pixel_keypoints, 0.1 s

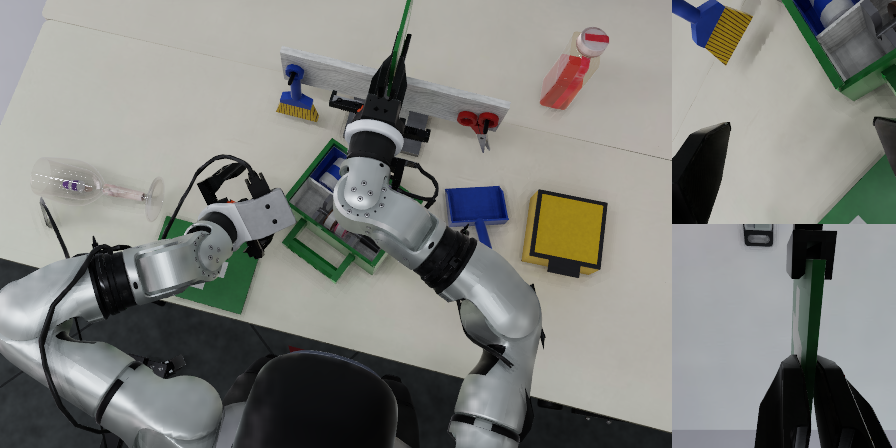R 66 -179 732, 25 -90 36, -97 -24 7, 4. L -106 -36 868, 34 -42 84, 39 88 28, 81. Camera 940, 0 -26 -97

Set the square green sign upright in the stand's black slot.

R533404509564272510549266510 L377518500438511500404407499
